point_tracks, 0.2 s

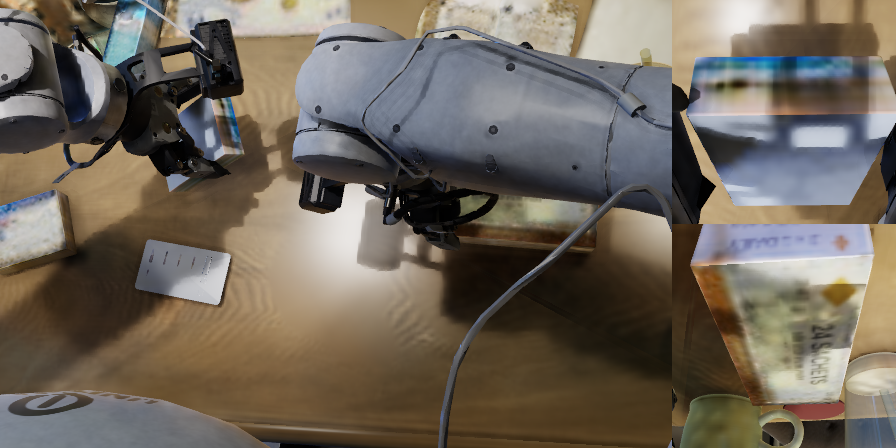R 121 -33 786, 42 21 88, 15 -97 16, 107. L -137 -98 862, 53 7 84, 26 94 -24, 83. Camera 851, -21 -20 -96
0: (418.6, 155.2, 0.680)
1: (450.7, 254.6, 0.775)
2: (467.5, 128.6, 0.796)
10: (124.5, 111.7, 0.761)
11: (219.7, 176.5, 0.850)
12: (198.3, 89.6, 0.875)

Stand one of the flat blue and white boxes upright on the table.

0: (416.1, 156.2, 0.684)
1: (455.7, 254.8, 0.776)
2: (468.0, 129.0, 0.799)
10: (112.2, 117.1, 0.763)
11: (220.9, 172.2, 0.841)
12: (201.1, 88.8, 0.864)
